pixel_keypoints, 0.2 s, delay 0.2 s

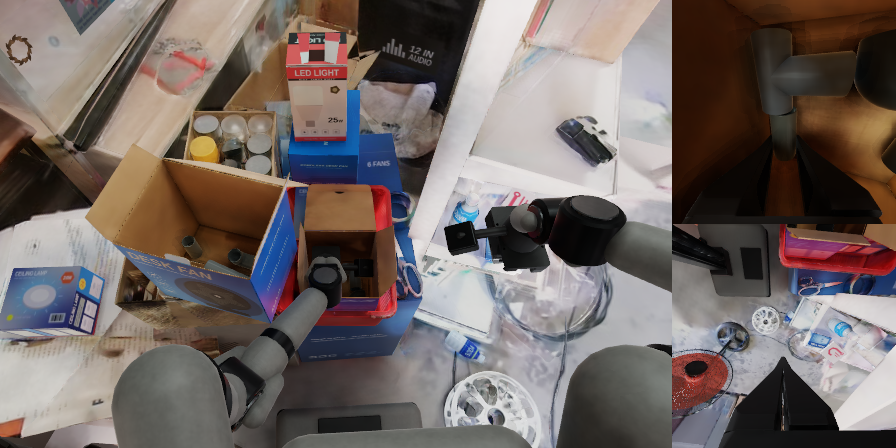R 272 60 707, 0 48 88, -6 -88 48, 0. L -24 120 1064, -2 20 98, 0 98 -20, 27. Camera 1023, 0 -48 -87

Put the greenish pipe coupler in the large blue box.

R690503500663561500660545500 L489563487489582489489558488
